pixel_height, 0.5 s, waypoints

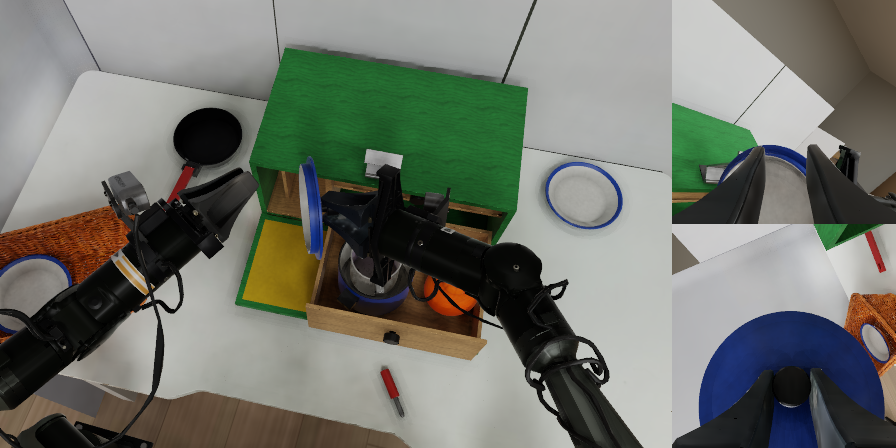R -1 651 327, -82 25 51, -1 89 -45, 22. L -107 577 321, 73 -11 68, 45 -67 -59, 24. Camera 990, 0 91 42, 100 0 0

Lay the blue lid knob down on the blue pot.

R335208339500500500478 L266223395500521488501
